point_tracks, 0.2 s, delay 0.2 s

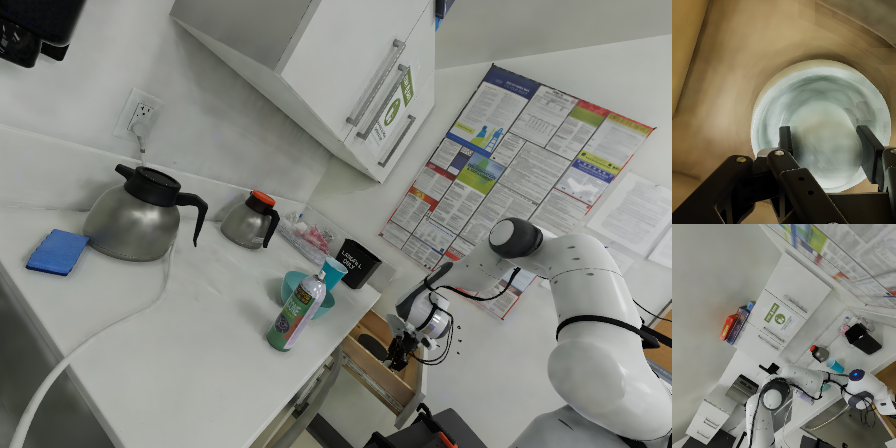R 197 548 1031, -54 83 14, 0 -17 99, 47. Camera 381, 53 -83 -15
0: (405.6, 343.2, 1.014)
1: (389.4, 373.6, 0.998)
2: (386.0, 361.4, 1.064)

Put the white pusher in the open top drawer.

0: (405.5, 345.8, 1.009)
1: (388.1, 372.3, 1.015)
2: (386.8, 367.4, 1.041)
